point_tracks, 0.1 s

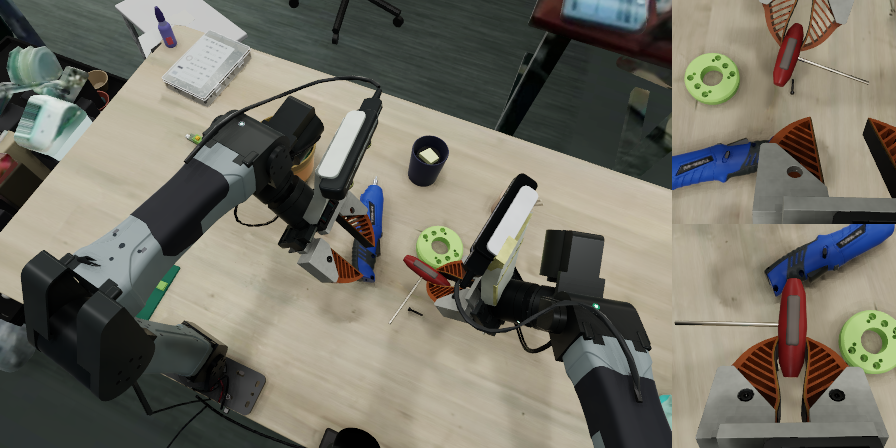R 166 92 681, -60 -8 80, 57 -73 36, 22. L 30 47 640, 65 59 48, -38 80 -47, 45. Camera 796, 1 -43 -90
0: (510.8, 298.5, 0.586)
1: (434.3, 292.7, 0.674)
2: (447.2, 271.9, 0.689)
10: (300.2, 207.1, 0.583)
11: (348.2, 274.7, 0.625)
12: (363.8, 237.9, 0.655)

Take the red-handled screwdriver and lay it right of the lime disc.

0: (539.5, 319.8, 0.600)
1: (474.9, 292.6, 0.705)
2: (484.1, 286.2, 0.710)
10: (279.0, 182.6, 0.559)
11: (330.9, 253.5, 0.603)
12: (349.2, 215.9, 0.630)
